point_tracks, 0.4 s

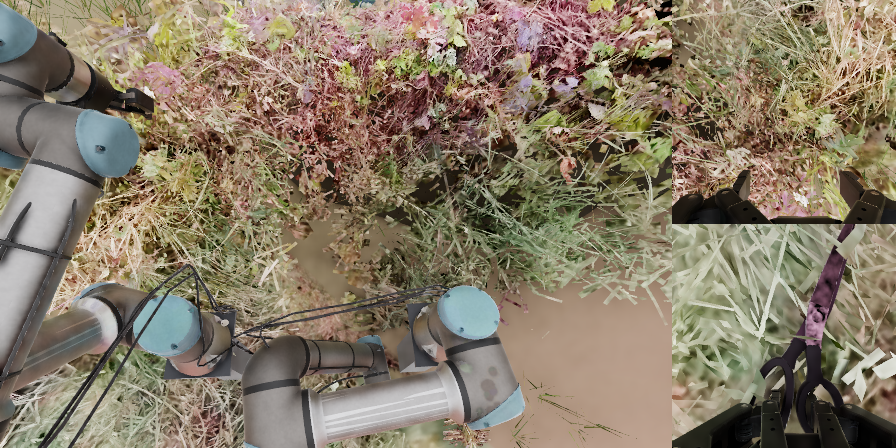R 29 640 1197, 0 48 88, 4 -87 48, 28. L -427 -222 731, -5 2 100, -100 4 -5, 88. Camera 1624, 1 -49 -87
0: (345.6, 414.1, 1.092)
1: (344.5, 422.8, 1.186)
2: (344.9, 406.8, 1.209)
10: (89.9, 92.5, 0.611)
11: (100.3, 116.3, 0.728)
12: (154.3, 114.7, 0.733)

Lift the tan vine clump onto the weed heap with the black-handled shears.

0: (345.3, 413.9, 1.089)
1: (344.3, 418.6, 1.189)
2: (344.5, 410.5, 1.200)
